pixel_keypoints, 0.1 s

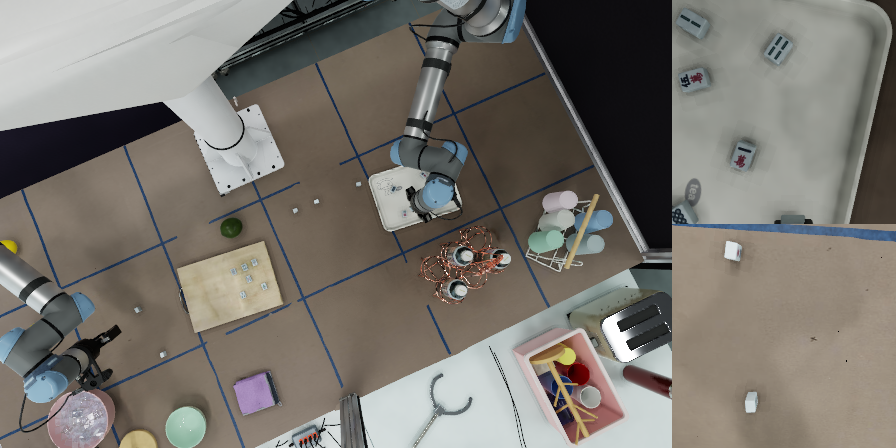R -746 356 1221, -13 -13 98, -88 48 -5, 88. L 276 -58 1333, 0 10 100, 50 86 -8, 16. Camera 1396, 0 -9 -100

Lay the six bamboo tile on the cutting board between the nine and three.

R252690500286652500256676500 L551489490547499491546491491
